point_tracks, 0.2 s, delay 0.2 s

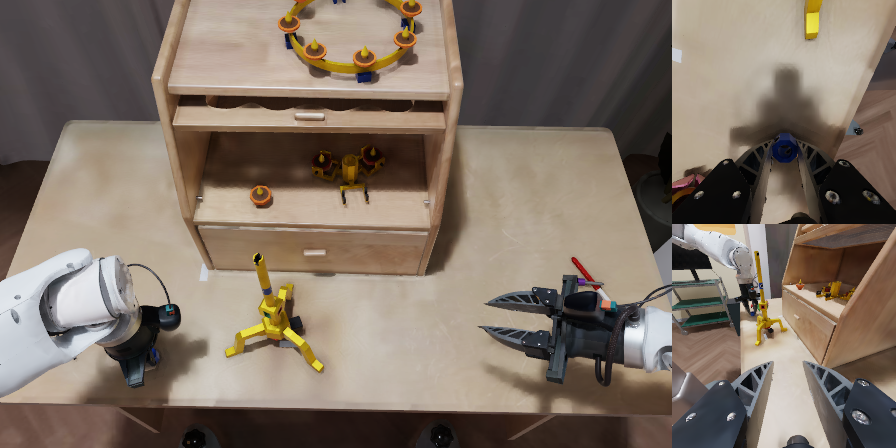R 215 130 734, -86 -4 51, 33 -81 49, 35. L -306 213 849, 0 52 85, 29 82 -50, 27. Camera 861, 0 -52 -85
0: (582.4, 328.0, 0.673)
1: (485.0, 334.1, 0.721)
2: (492.2, 298.9, 0.748)
10: (121.8, 329.2, 0.746)
11: (149.4, 368.7, 0.837)
12: (146.3, 341.6, 0.860)

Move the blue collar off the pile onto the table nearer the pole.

0: (582.4, 328.2, 0.673)
1: (484.9, 334.4, 0.721)
2: (492.4, 298.6, 0.748)
10: (123.8, 329.7, 0.751)
11: (149.9, 360.3, 0.849)
12: (148.5, 348.8, 0.859)
